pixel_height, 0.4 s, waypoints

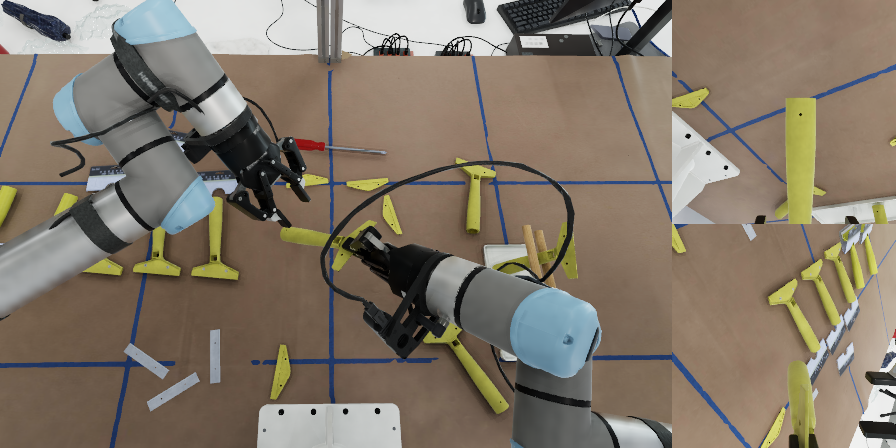R 36 549 177, -59 65 49, -52 -76 38, 9. L -57 542 237, 49 77 -41, 52 12 85, 54. Camera 779, 2 93 37, 100 -2 0

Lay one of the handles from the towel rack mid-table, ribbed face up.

R352247230501500500491 L315238184499501499501
